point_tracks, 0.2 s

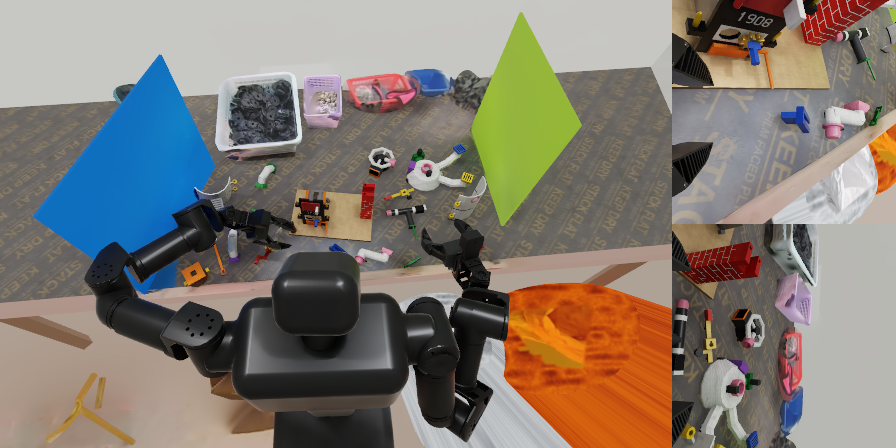R 297 -3 1101, -27 -68 68, 96 -26 13, 94. L -156 45 1246, 73 30 61, -17 95 -26, 48. Camera 1178, -1 -49 -87
0: (457.4, 252.7, 1.019)
1: (419.1, 228.0, 1.094)
2: (455.0, 217.9, 1.109)
10: (258.1, 226.9, 1.173)
11: (287.0, 247.4, 1.237)
12: (291.2, 227.7, 1.255)

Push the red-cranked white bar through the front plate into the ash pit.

10: (258.2, 223.5, 1.172)
11: (284.0, 246.9, 1.240)
12: (291.1, 227.6, 1.254)
